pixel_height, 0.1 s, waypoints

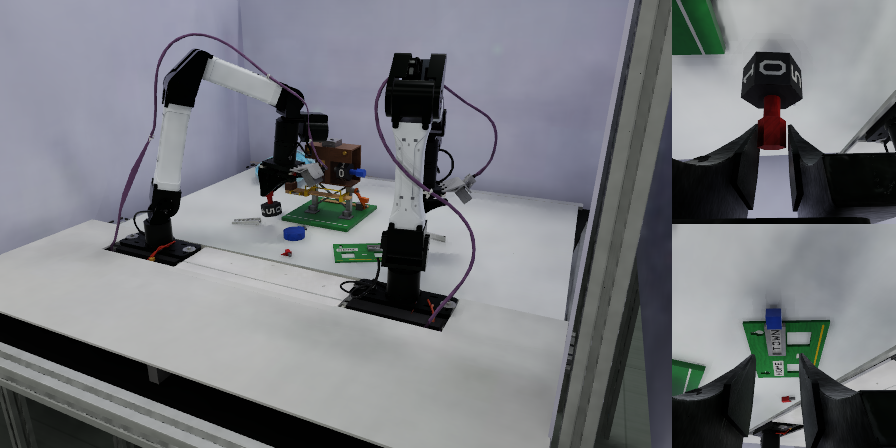R 161 441 1165, 0 100 1, 5 1 -100, 36. L -171 418 1325, -12 99 3, -43 -2 -90, 22. Camera 513, 0 36 93, 100 0 0

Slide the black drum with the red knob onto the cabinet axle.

R405223072500501500501 L274153195484510430485
